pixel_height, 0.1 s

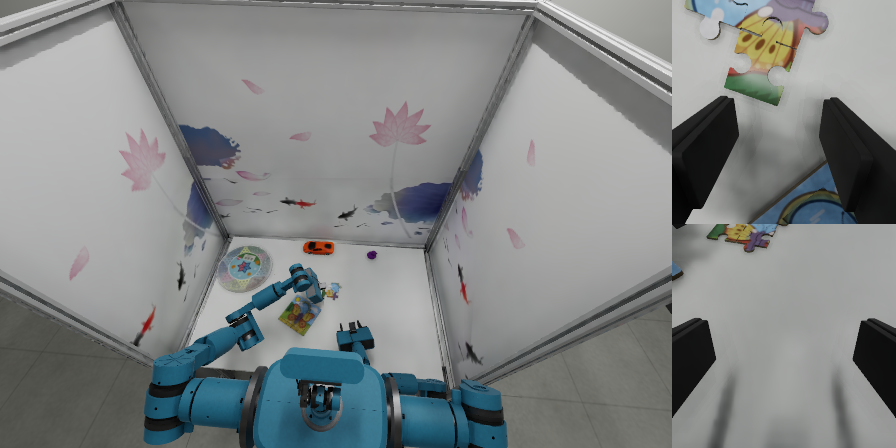R 80 1235 452, -13 63 77, 99 -1 17, 72. L -60 1248 611, 30 95 11, 25 3 -97, 44. Camera 1294, 1 76 65, 100 -1 0

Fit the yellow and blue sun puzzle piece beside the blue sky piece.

R350325059 L318295046500492499499
